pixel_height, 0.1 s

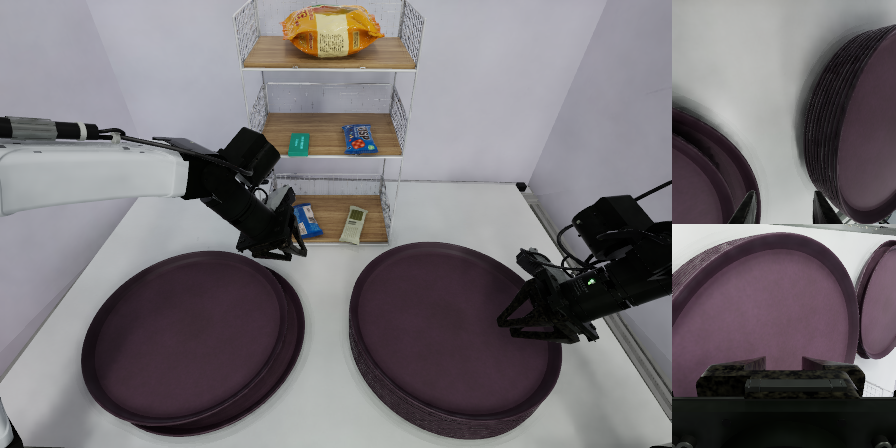R 268 448 282, -64 76 8, -76 -64 8, 33. L -69 446 425, 53 84 12, 84 -51 -17, 33. Camera 589, 1 66 75, 100 -1 0

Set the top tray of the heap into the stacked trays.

R481316148496504509501 L268271125494514503501
